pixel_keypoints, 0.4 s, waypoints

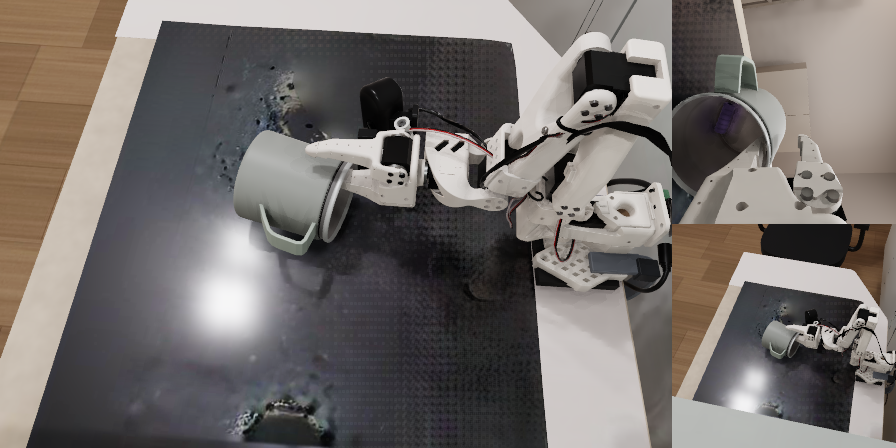R -13 -57 508, -99 -8 15, -8 -56 -83, 25. Camera 526, 0 -45 -89

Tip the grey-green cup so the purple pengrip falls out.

R620433521492443522488393516
